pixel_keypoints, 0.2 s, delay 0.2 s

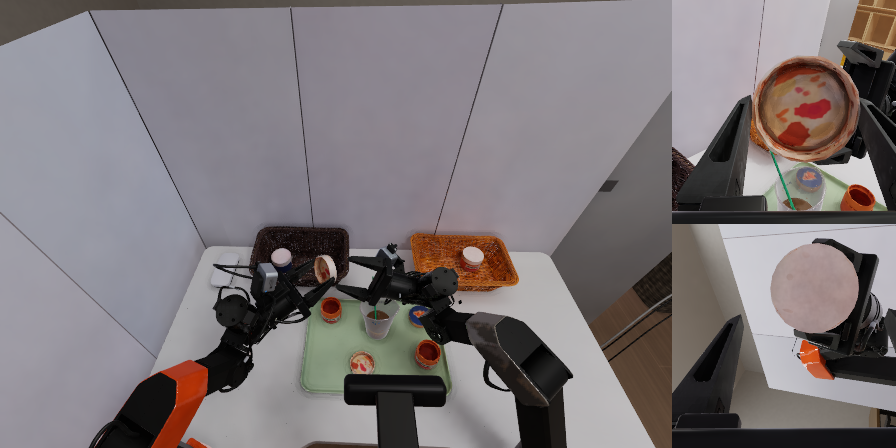R 22 107 670, -96 -25 -12, -27 73 62, 88. L -30 101 663, 79 -56 24, 54 46 -71, 64. Camera 858, -2 -70 -71

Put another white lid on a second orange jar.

R552590499505548502492594496 L438625500495587506477557495
